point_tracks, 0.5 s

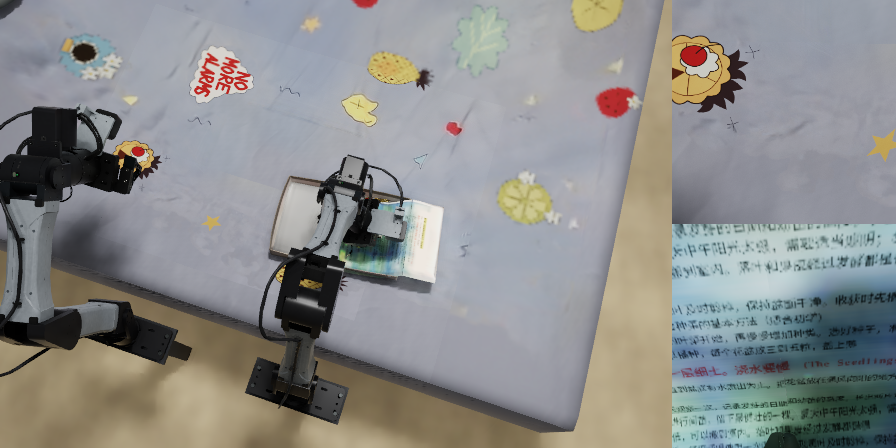R 93 23 1365, 47 34 82, -21 94 -27, 0. L -417 -115 1132, 15 -18 97, 95 29 -10, 98. Camera 1366, 0 -29 -96
0: (353.8, 215.5, 1.267)
1: (378.2, 230.2, 1.368)
2: (376.5, 238.6, 1.363)
10: (74.9, 167.8, 1.015)
11: (141.0, 171.2, 1.126)
12: (82.8, 153.5, 1.138)

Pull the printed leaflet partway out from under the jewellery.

0: (354.5, 218.4, 1.277)
1: (377.7, 235.3, 1.377)
2: (376.2, 243.6, 1.370)
